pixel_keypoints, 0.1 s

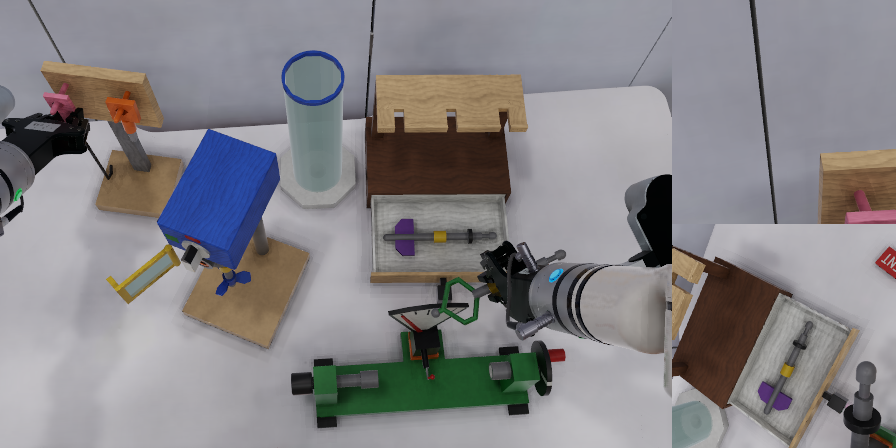R 162 62 736, -18 1 98, 48 87 8, 16. L -309 -122 834, 12 -49 86, 99 14 -6, 14. Camera 914, 0 -39 -92

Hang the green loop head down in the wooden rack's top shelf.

R722571524662537520672560521 L182407500242344500225340500
